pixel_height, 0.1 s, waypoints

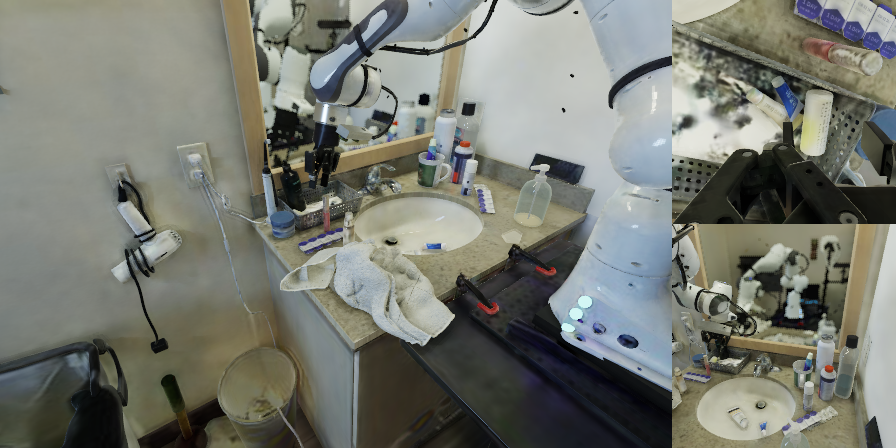R -56 389 858, -19 96 -20, -54 -28 -80, 53. Camera 512, -1 52 85, 100 1 0

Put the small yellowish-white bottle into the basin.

R313188109496504503499
